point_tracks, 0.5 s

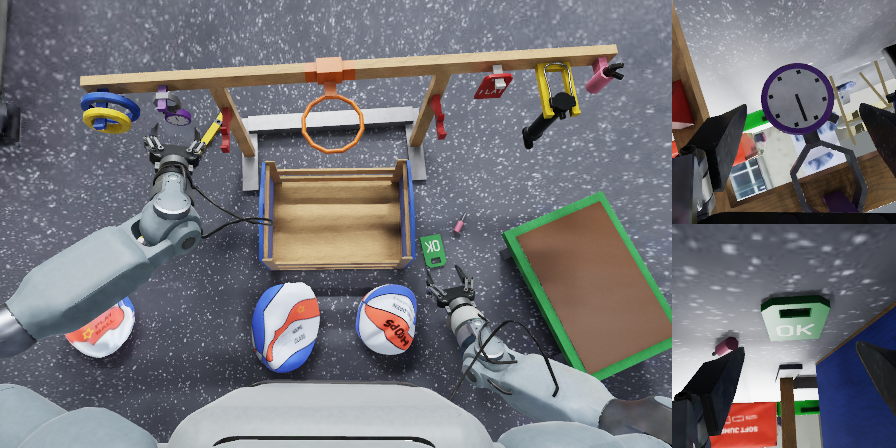R 273 118 1168, -13 -58 80, -98 18 -4, 74. L -339 -204 962, -20 -71 67, -94 -4 -33, 72. Camera 1213, -1 -24 -97
0: (458.3, 303.2, 1.071)
1: (459.7, 266.4, 1.169)
2: (424.1, 273.0, 1.166)
10: (174.3, 163.0, 0.881)
11: (153.2, 125.5, 0.947)
12: (199.0, 130.4, 0.977)

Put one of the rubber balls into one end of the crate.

0: (458.4, 303.3, 1.071)
1: (459.8, 266.4, 1.169)
2: (424.1, 273.1, 1.166)
10: (175.5, 192.6, 0.857)
11: (150.0, 158.1, 0.934)
12: (210.9, 162.9, 0.965)
